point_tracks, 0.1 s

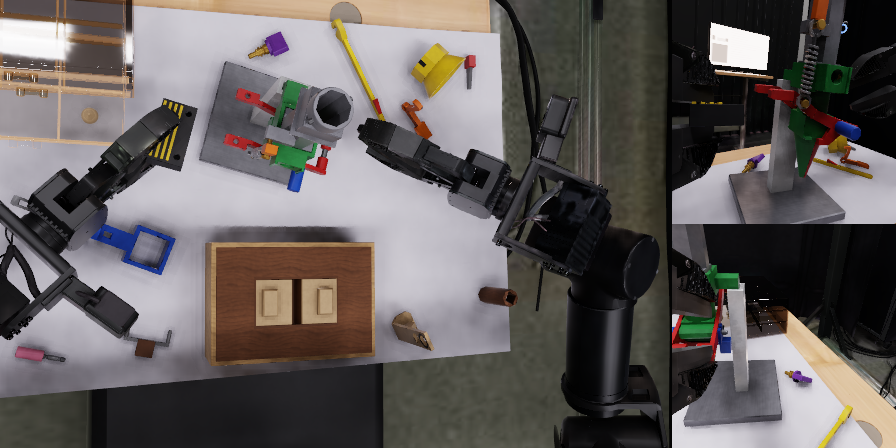R 40 -102 731, -87 -43 23, 17 16 97, 27. L -185 -106 683, 61 -68 40, -33 24 91, 18. Camera 876, 30 -4 -95
0: (464.4, 180.1, 0.704)
1: (367.8, 131.1, 0.709)
2: (372.6, 142.8, 0.754)
10: (81.5, 201.0, 0.635)
11: (165.0, 133.8, 0.700)
12: (167.7, 120.7, 0.666)

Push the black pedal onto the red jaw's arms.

0: (464.5, 180.3, 0.704)
1: (367.8, 131.3, 0.708)
2: (372.6, 143.0, 0.753)
10: (90.0, 189.5, 0.637)
11: (173.8, 117.1, 0.686)
12: (175.4, 111.2, 0.668)
